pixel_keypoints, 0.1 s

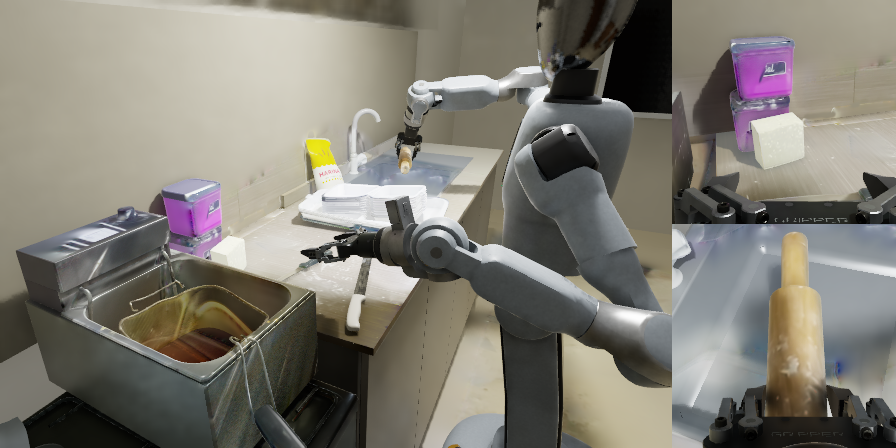R 272 -259 1740, -4 59 80, 98 17 -8, 51. L -39 43 942, -73 2 68, 65 -26 71, 102. Camera 685, 0 -93 -37

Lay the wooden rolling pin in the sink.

R574370519563402519577406518
